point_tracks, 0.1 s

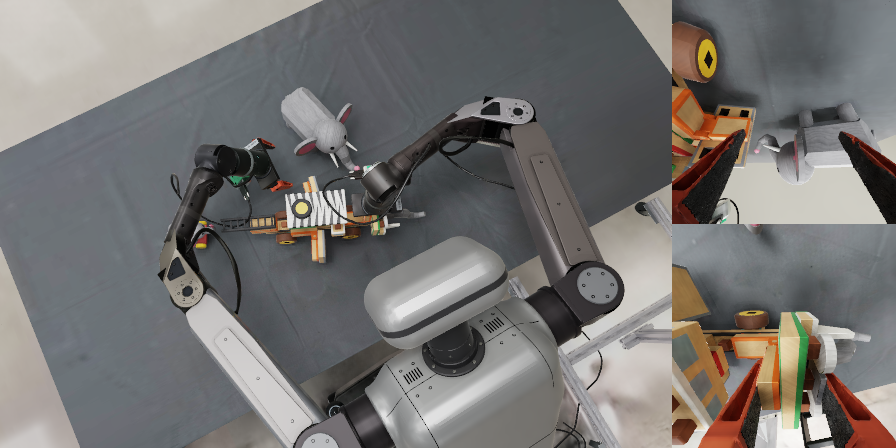R 90 -26 1197, 1 20 98, 100 -9 1, 47. L -133 -141 1229, 45 -6 89, -44 -88 16, 99. Camera 1281, 0 -21 -98
0: (378.1, 200.5, 1.080)
1: (360.0, 214.1, 1.197)
2: (388.6, 211.6, 1.198)
10: (250.8, 163.0, 1.123)
11: (270.4, 143.9, 1.239)
12: (291.3, 186.6, 1.220)

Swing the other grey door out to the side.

0: (378.0, 200.5, 1.079)
1: (362.8, 213.8, 1.197)
2: (385.8, 211.8, 1.197)
10: (251.8, 166.7, 1.127)
11: (271.6, 149.6, 1.246)
12: (291.8, 191.9, 1.223)
